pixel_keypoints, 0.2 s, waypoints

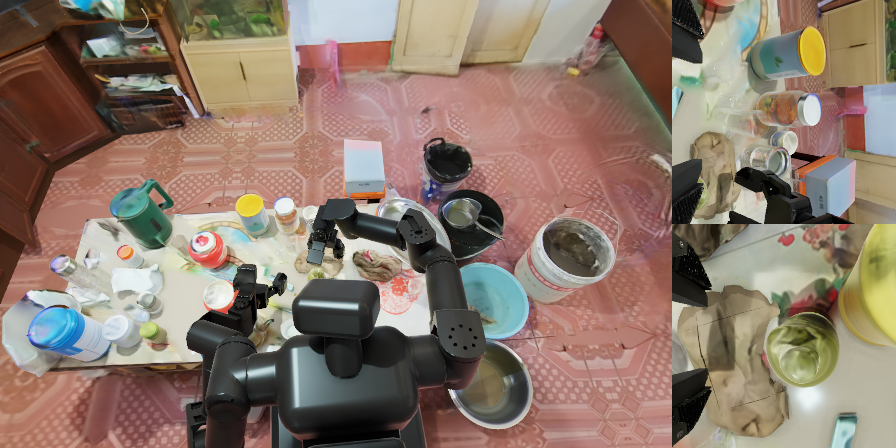R -34 112 1401, 2 51 86, -96 -22 15, 57. L -222 148 1202, 9 -42 90, 100 7 -7, 82. Camera 1335, -2 -50 -87

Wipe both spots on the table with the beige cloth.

R497516496505543497489537496
